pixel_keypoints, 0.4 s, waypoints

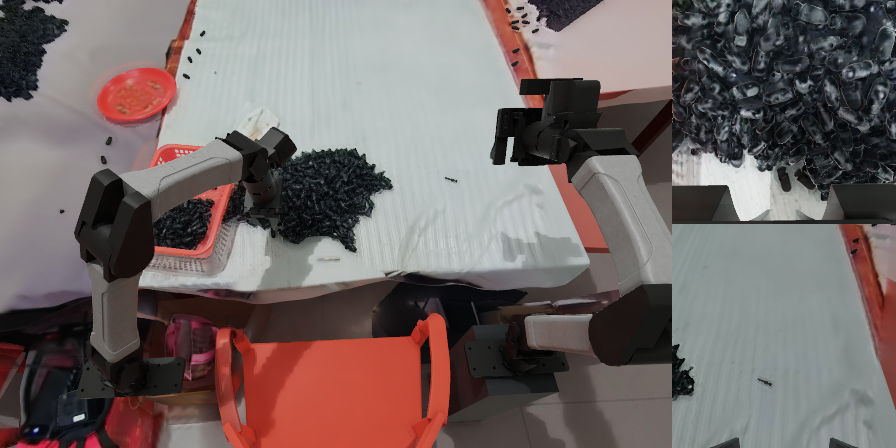R 352 -137 811, -3 -31 95, 100 -2 2, 74. L -154 5 924, 2 34 94, 100 4 -4, 20. Camera 845, 0 -52 -85

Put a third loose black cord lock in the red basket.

R705413500652399500698398500 L426485530445513527426513526
